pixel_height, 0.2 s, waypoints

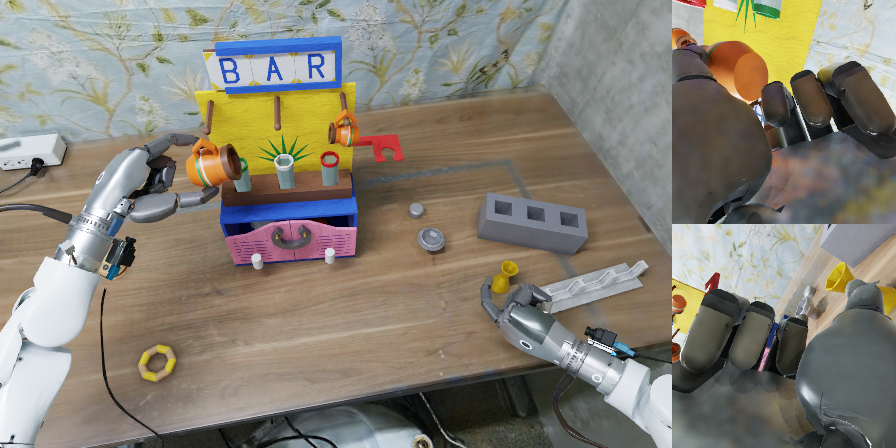R 320 716 373, 8 10 99, 98 20 -10, 52, tips -59 -129 237, -58 -194 238, -22 -139 139, -2 -145 133, 13 -153 127. L -199 494 446, 79 44 43, -27 -38 88, 57, tips -58 137 219, -60 210 220, -21 150 135, -3 156 125, 14 163 110. Camera 793, 0 82 58, 100 0 0

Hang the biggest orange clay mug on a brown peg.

R511286071504498496503t500500500i500500500 L207168300500500500457i500500500r500500500
